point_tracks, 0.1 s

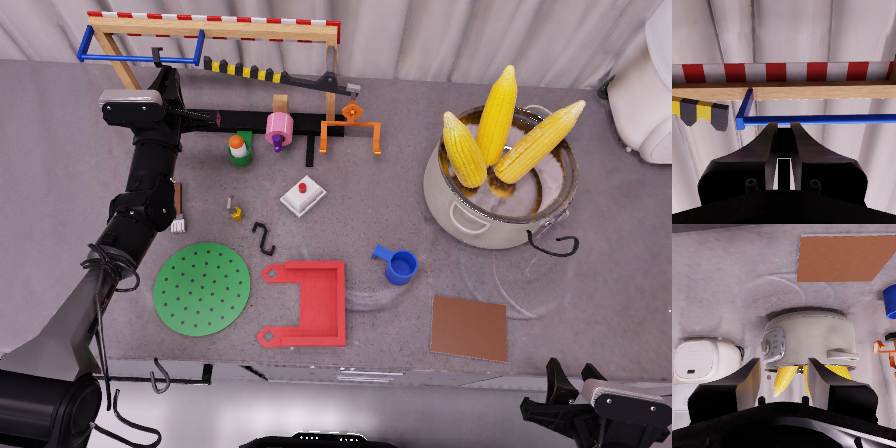R 316 199 576, 11 -51 86, -99 -15 4, 41. L -255 -223 660, 1 -94 35, -100 -2 -2, 9. Camera 772, 2 -40 -91
0: (610.9, 459.9, 0.473)
1: (594.9, 376.2, 0.575)
2: (548.8, 368.8, 0.577)
10: (157.5, 147.1, 0.619)
11: (160.3, 78.4, 0.660)
12: (179.3, 79.0, 0.661)

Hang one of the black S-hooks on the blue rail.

0: (610.9, 459.9, 0.473)
1: (594.7, 376.2, 0.575)
2: (548.6, 368.9, 0.577)
10: (160.1, 148.2, 0.626)
11: (166.6, 81.5, 0.670)
12: (179.5, 82.0, 0.670)
